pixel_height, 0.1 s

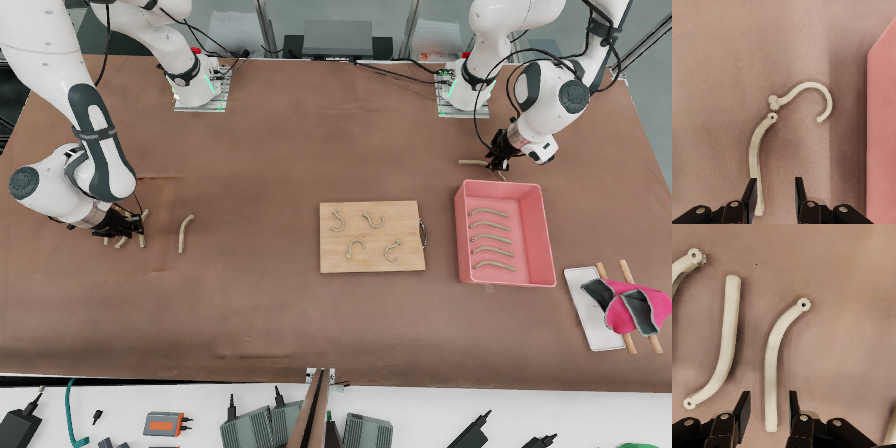R -639 891 268, 0 100 0, 95 1 30, 35. L 515 847 506, 2 99 12, -10 12 -99, 35. Camera 932, 0 95 32, 100 0 0

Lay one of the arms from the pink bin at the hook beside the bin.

L499162126502503501501
